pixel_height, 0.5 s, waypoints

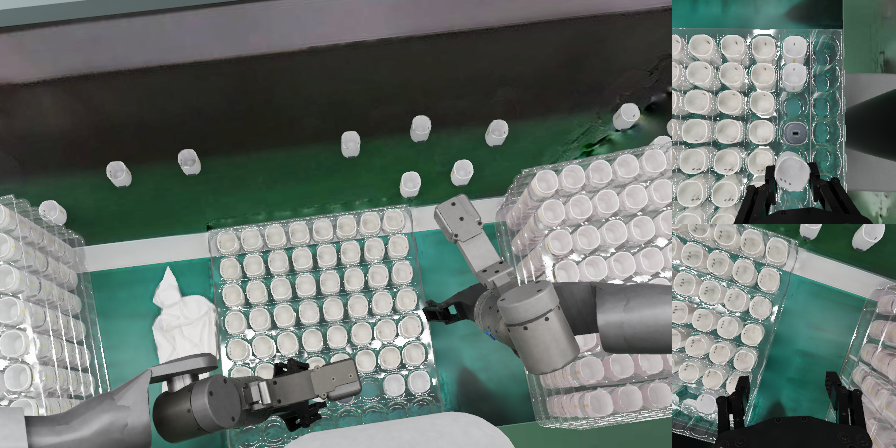R 161 1015 183, -16 94 30, 89 0 46, 71. L -28 1073 59, 48 87 11, 23 0 -97, 30. Camera 1160, 0 96 26, 100 0 0

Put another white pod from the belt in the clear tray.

R458293145499499500501 L315397073500499500490
